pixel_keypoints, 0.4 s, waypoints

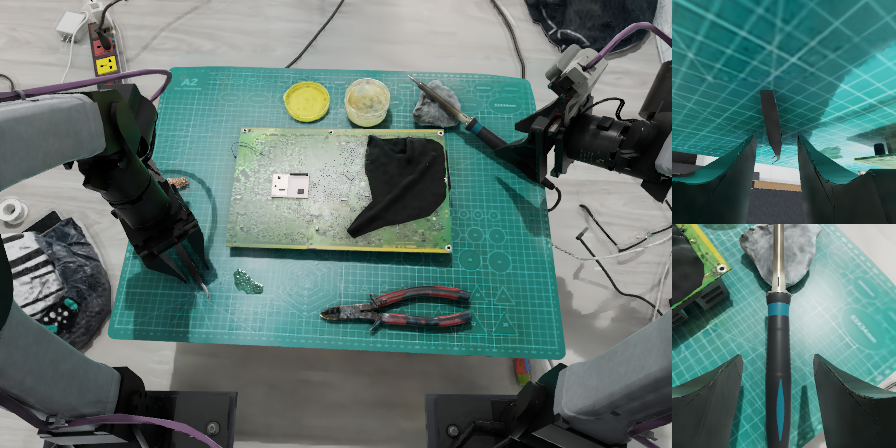R 249 -122 667, -70 -38 61, 63 -72 28, 53. L -199 57 645, 16 55 82, 82 -53 20, 30. Camera 631, -1 -36 -93

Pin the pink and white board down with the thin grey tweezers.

R756424535658411532683363530 L313487498360556494347568504
